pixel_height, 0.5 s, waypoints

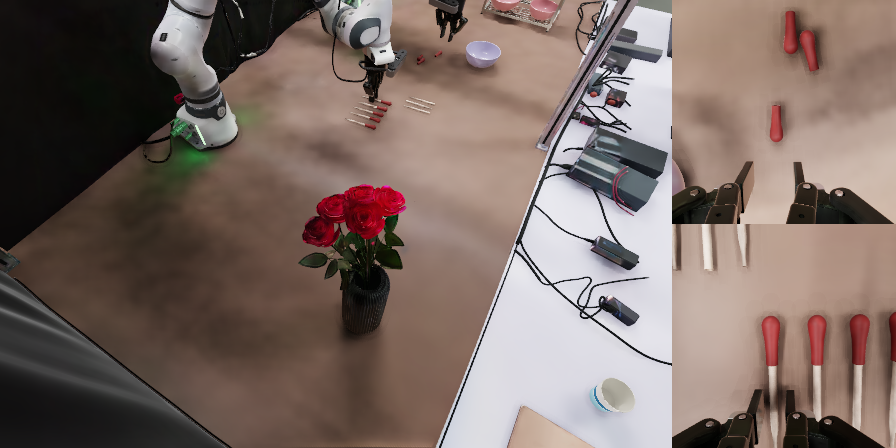R 137 850 1151, 3 100 -2, -47 0 -88, 21. L 449 799 1470, 0 100 1, -69 0 73, 36. Camera 869, 0 83 56, 100 0 0

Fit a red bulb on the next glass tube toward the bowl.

R376088053500500500501 L446037069500500501499
